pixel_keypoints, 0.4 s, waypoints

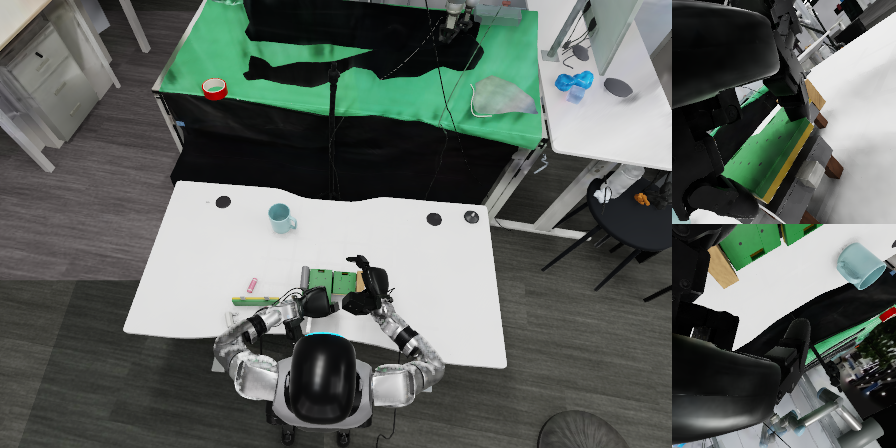R 37 158 1186, -74 -1 67, -3 -100 -5, 89, tips -15 31 131, -16 135 130, -48 45 63. L -52 255 1238, 2 1 100, -100 -4 2, 71, tips 2 -45 133, 0 -128 133, -40 -46 63. Camera 1255, 2 -51 -86

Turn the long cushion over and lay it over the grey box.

R545585500513607500512549500t500500500i500499500 L481635505476622505491624505i500500500
